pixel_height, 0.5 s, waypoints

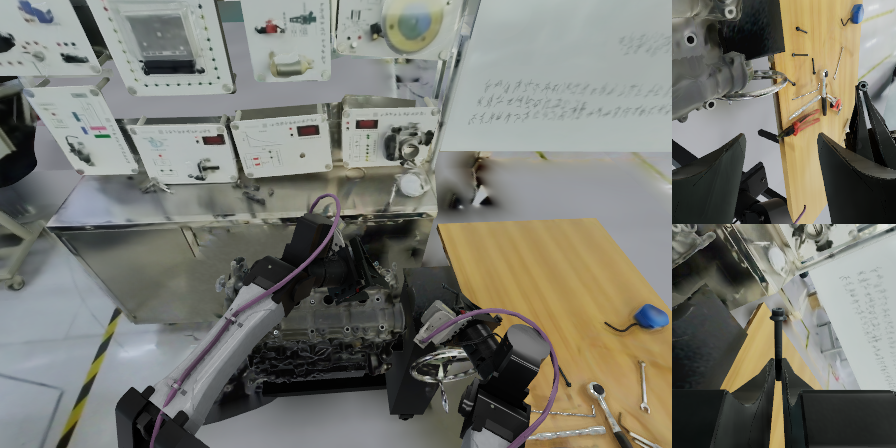R 241 598 370, -26 13 96, 49 -84 24, 5. L 69 588 391, 71 57 42, 65 -76 -7, 54. Camera 888, -1 72 70, 100 1 0

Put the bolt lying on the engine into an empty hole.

R461300289500502500495 L425282304486518474500
